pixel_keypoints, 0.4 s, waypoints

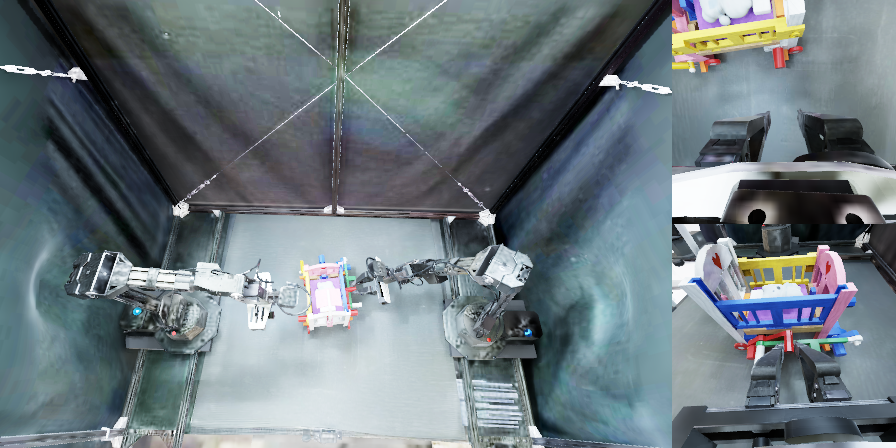R 60 215 1178, -89 34 32, -14 -85 51, 14. L -184 247 1033, 24 47 85, -2 88 -48, 27. Camera 1215, 2 -47 -88

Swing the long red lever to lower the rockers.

R555584511521603509520594503 L419609500436642498438613502
